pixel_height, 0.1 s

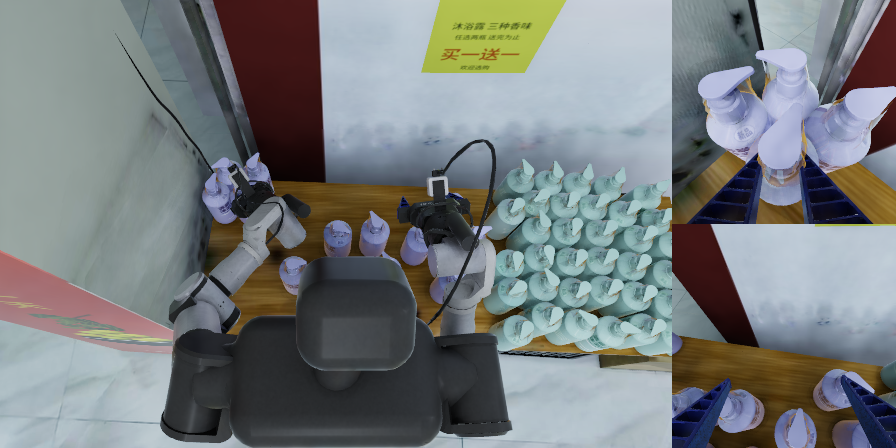R 223 1120 480, -13 60 79, 99 1 15, 103. L -264 1285 565, -51 62 60, 76 0 65, 32. Camera 1474, 0 94 34, 100 0 0

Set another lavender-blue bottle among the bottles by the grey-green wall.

L241191187500500500468
